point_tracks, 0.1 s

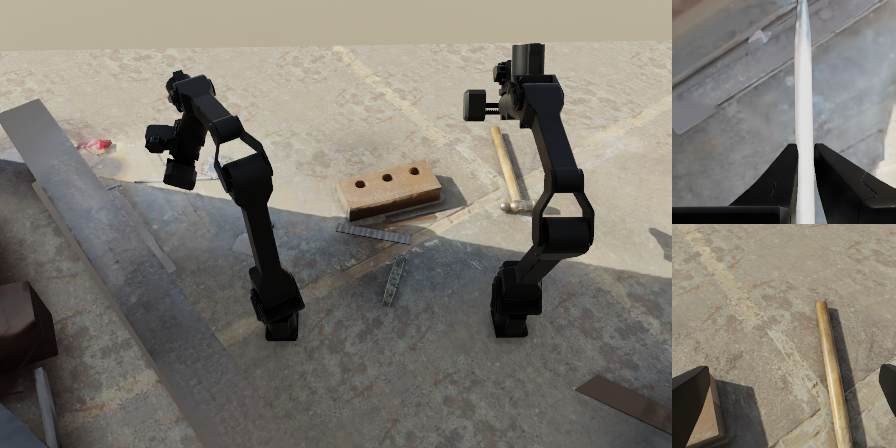R 347 -241 1303, 1 -13 99, 100 1 0, 86. L -348 -102 1356, -42 64 65, -6 -73 68, 7. Camera 1097, -1 -66 -75
0: (518.4, 105.1, 1.184)
1: (476.7, 108.2, 1.303)
2: (527.5, 108.5, 1.303)
10: (190.8, 136.9, 1.278)
11: (176.4, 172.9, 1.365)
12: (175.0, 181.2, 1.347)

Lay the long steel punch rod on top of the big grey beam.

0: (518.5, 105.0, 1.184)
1: (476.7, 108.1, 1.303)
2: (527.5, 108.4, 1.303)
10: (187.2, 122.2, 1.217)
11: (170.8, 162.8, 1.298)
12: (170.5, 169.3, 1.285)
